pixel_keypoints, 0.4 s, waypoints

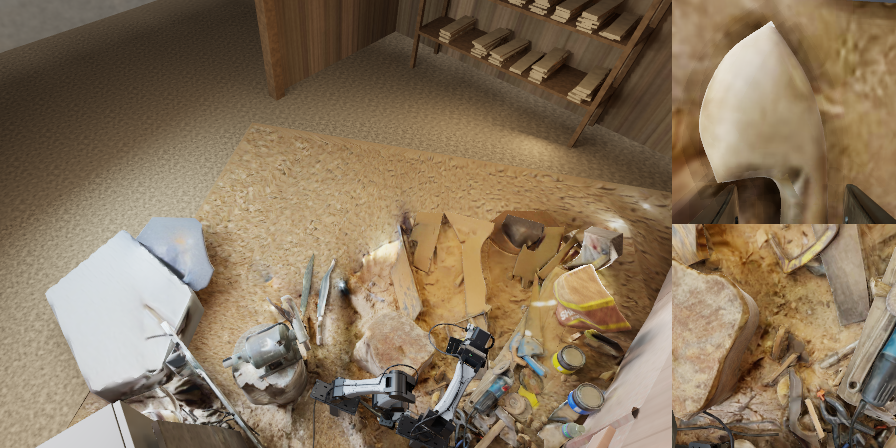R 503 493 1540, 18 20 96, 92 30 -24, 98. L 267 927 1838, 34 75 57, -35 66 -66, 45. Camera 1846, 0 -61 -79

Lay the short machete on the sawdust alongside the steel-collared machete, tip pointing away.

R632693500 L549778500554803506556796490
